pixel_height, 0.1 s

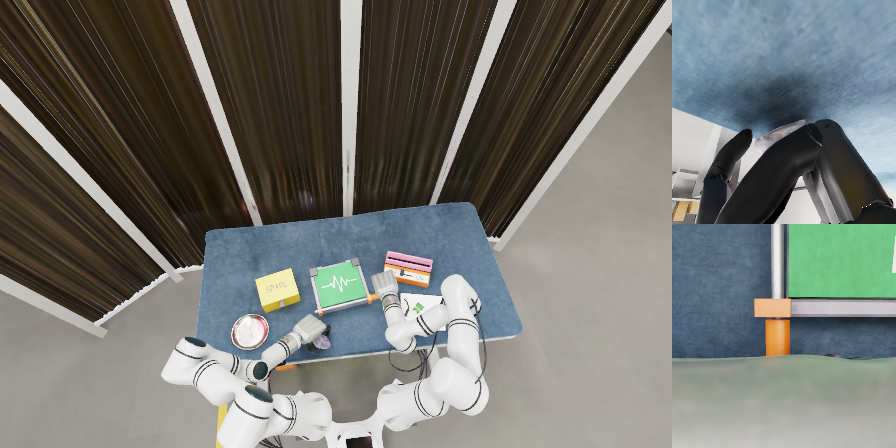R 133 1222 499, -20 98 -4, -25 -1 97, 44, tips -20 92 116, -35 127 136, -30 86 77, -42 85 60, -61 80 54. L -89 1282 342, 40 86 -33, 63 1 78, 61, tips 13 85 124, 34 135 144, 31 83 84, 45 84 68, 61 80 58. Camera 1296, -2 83 55, 100 3 0

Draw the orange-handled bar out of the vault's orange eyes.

R380295068500500500496t500500500i500500500 L320342015500500500507t500500500i500499500
